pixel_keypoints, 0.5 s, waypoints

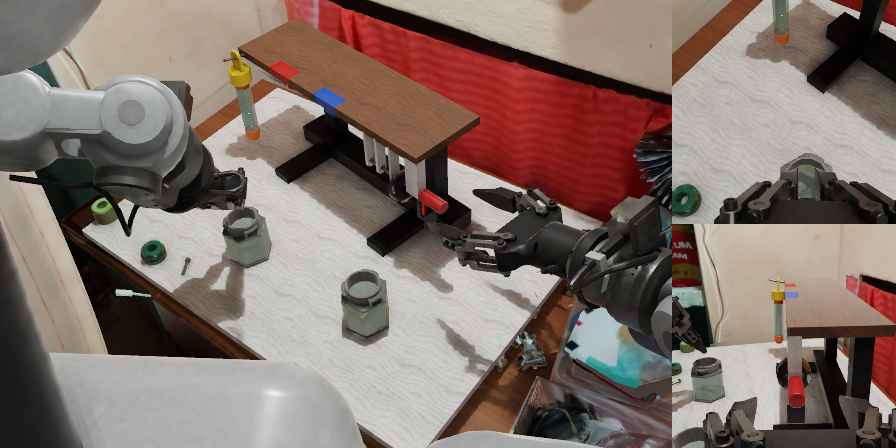R 135 -16 804, -58 -29 76, 76 -51 39, 72. L -129 -23 915, 16 18 97, 99 0 -17, 16. Camera 736, -12 -70 -70

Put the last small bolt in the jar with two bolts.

R707531500590514499650449501 L356441493402473495379473494
